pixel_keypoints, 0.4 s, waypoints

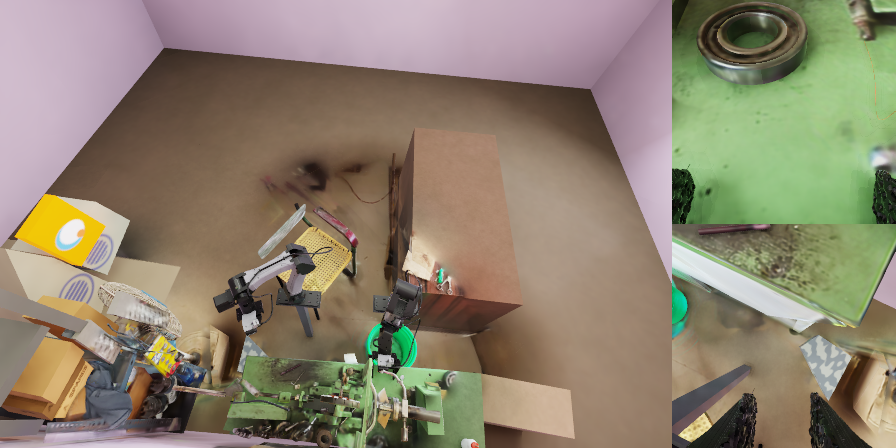R -324 408 1265, 16 83 53, -93 31 -19, 28. L 199 641 1317, -7 100 -3, -99 -7 8, 86. Camera 1470, 0 -52 -85

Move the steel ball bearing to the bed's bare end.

R412619500428646501414654499 L549688490536734476564732485
